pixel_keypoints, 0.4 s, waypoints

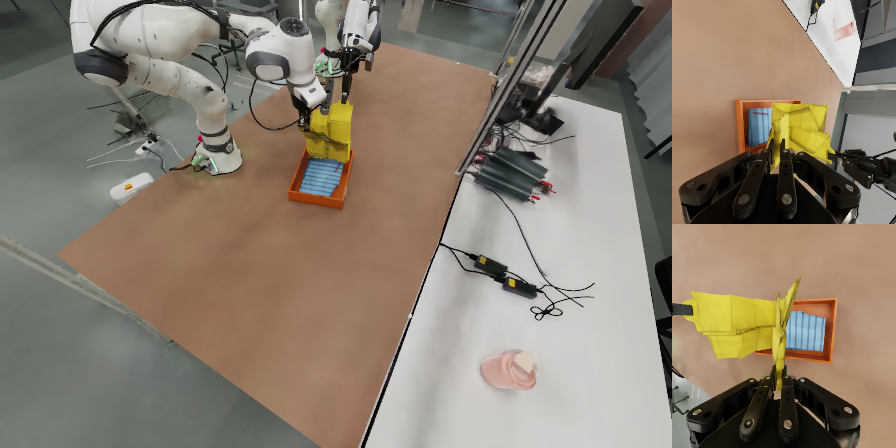R -105 -352 971, 0 36 93, -12 92 -36, 12. L 33 -503 1091, -16 96 22, -9 21 -97, 12. Camera 877, 5 -58 -81

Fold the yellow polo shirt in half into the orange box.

R467317500471352498471358503 L513268499508315504508316494
